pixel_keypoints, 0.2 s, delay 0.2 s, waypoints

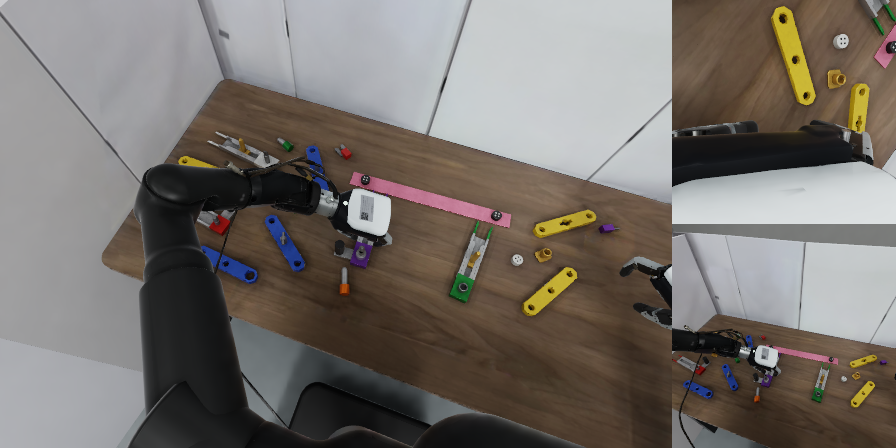R 528 117 699, -26 21 94, -27 -95 14, 48, tips -49 122 171, -44 187 168, -39 122 101, -55 121 97, -76 122 92. L 65 35 865, 1 44 90, 95 27 -14, 36, tips 30 129 177, 28 181 175, 27 120 107, 46 120 106, 67 124 106. Camera 807, 0 -44 -90

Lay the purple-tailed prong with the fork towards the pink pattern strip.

R865591498801622499789572498t500500500i500500500 L533486501546531500512516503t500500500i500501500
